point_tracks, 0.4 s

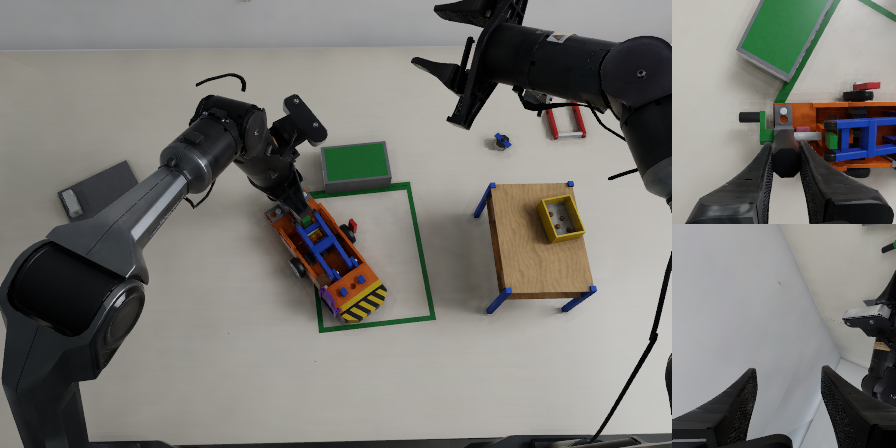R 111 -204 626, -69 -37 63, -39 91 12, 54. L -75 -59 846, 19 23 95, 60 74 -30, 22. Camera 850, 0 -41 -91
0: (534.7, 60.5, 0.551)
1: (450.2, 7.9, 0.622)
2: (422.9, 71.3, 0.630)
10: (260.2, 156.5, 0.731)
11: (293.8, 194.5, 0.839)
12: (277.9, 174.4, 0.852)

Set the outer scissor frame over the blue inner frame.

0: (534.7, 60.3, 0.551)
1: (450.1, 8.0, 0.622)
2: (422.9, 71.3, 0.630)
10: (284.5, 186.0, 0.714)
11: (312.9, 217.3, 0.824)
12: (305.2, 207.2, 0.830)
